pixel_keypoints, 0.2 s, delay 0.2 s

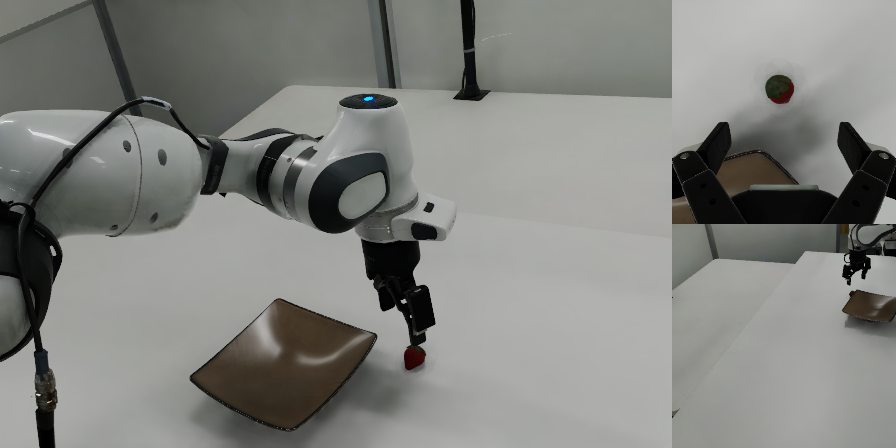R 96 146 976, 17 84 51, 39 42 -82, 90. Camera 739, -17 -83 -53

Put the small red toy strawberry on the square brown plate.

R564554511555626508597681517
